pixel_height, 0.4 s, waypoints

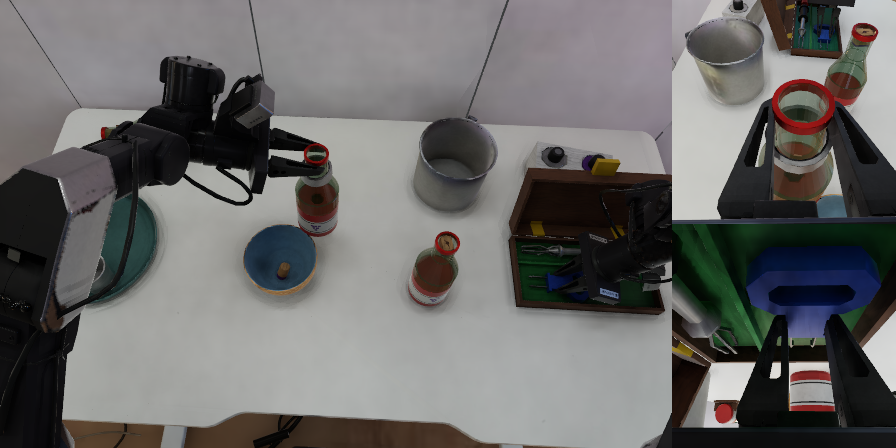R 374 768 308, -42 91 4, -7 1 -100, 23. L -31 553 401, 96 28 2, 4 -4 -100, 34. Camera 790, 0 88 48, 100 0 0

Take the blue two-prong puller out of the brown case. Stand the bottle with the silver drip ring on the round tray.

R562281022500500500477 L197143252502471499466
